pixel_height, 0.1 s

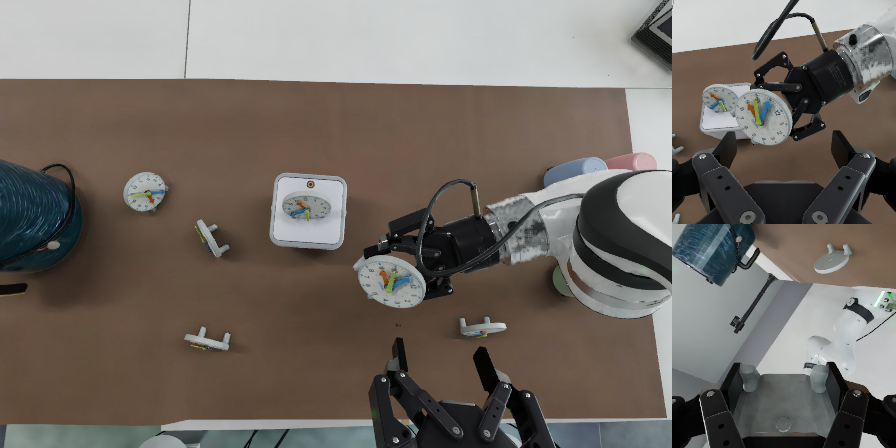R 65 473 -6, -93 24 -29, 37 56 -74, 69. L 113 350 -82, 4 74 67, 99 7 -13, 86. Camera 765, 1 99 14, 100 -1 0

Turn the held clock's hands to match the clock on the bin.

R377255328498490532479 L459339417499499499500
